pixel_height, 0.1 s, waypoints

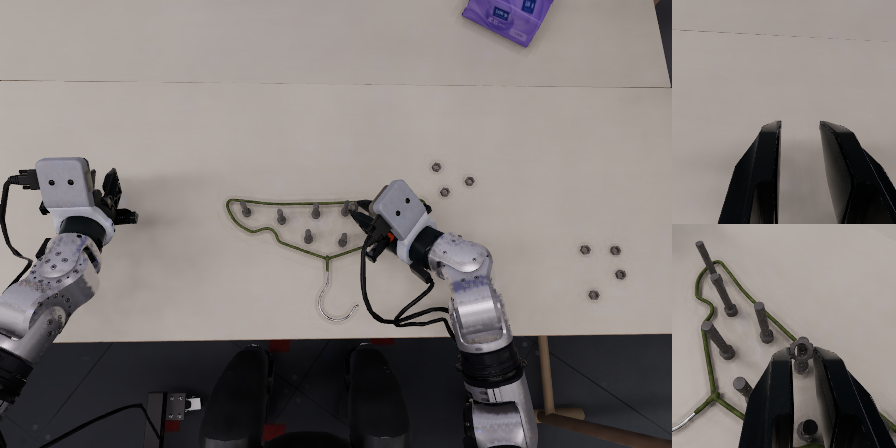R 63 654 190, -67 52 54, 64 3 76, 12. L -277 635 227, -8 51 86, 100 0 9, 22. Camera 719, 5 97 25, 100 -5 0

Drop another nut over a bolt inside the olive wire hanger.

R356208063501500497488 L099170093504500500499
